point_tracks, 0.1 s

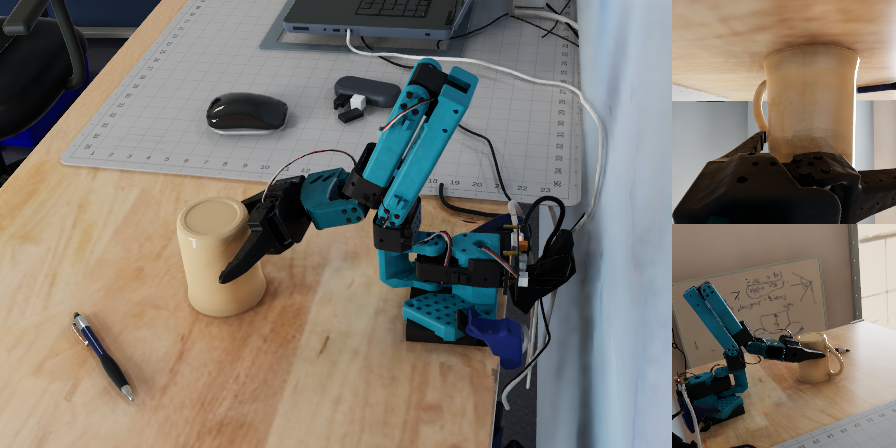R -113 2 847, -86 14 49, -31 62 -72, 105. Camera 596, -7 -77 -63
0: (325.7, 208.0, 0.789)
1: (246.6, 189.0, 0.892)
2: (195.9, 267.6, 0.802)

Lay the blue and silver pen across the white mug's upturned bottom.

0: (315.9, 184.0, 0.778)
1: (245.7, 176.5, 0.890)
2: (188.5, 249.5, 0.797)
